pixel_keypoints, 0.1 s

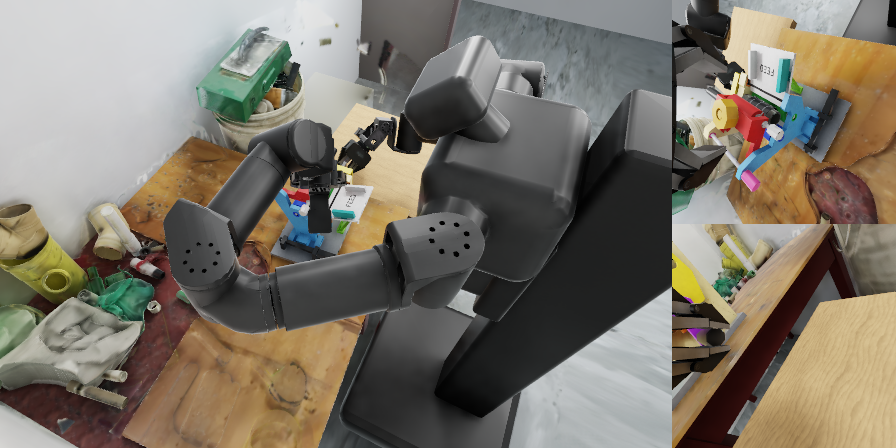R 0 -147 1298, -67 71 22, 74 59 33, 19. L -41 -96 968, -4 7 100, -100 3 -4, 82. Camera 1028, 0 -58 -82

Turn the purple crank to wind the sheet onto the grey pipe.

R524387502495427504501433500 L483424500462439500502438500
